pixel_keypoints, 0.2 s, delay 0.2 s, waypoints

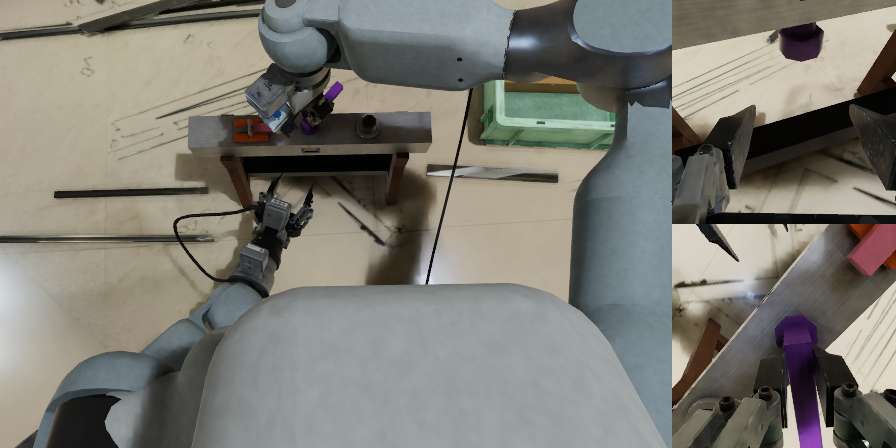R -46 -183 926, 0 17 99, -71 -69 12, 17. L -77 -82 1035, 29 -78 55, 95 32 -5, 61. Camera 1196, 0 -16 -99

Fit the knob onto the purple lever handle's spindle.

R470304502483358502466334502 L439508500481448499440427500
